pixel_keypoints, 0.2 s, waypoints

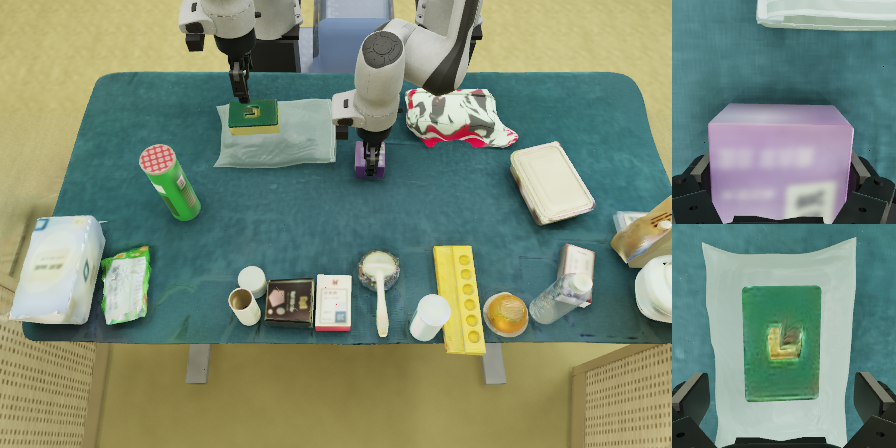R -186 -292 988, 0 44 90, -4 -90 44, 85. L 78 -151 1097, 0 44 90, 2 -90 44, 67. Camera 943, 0 -45 -89

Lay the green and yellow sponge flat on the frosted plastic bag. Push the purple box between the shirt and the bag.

R400221500410321498412260501 L536352498533374502534431494
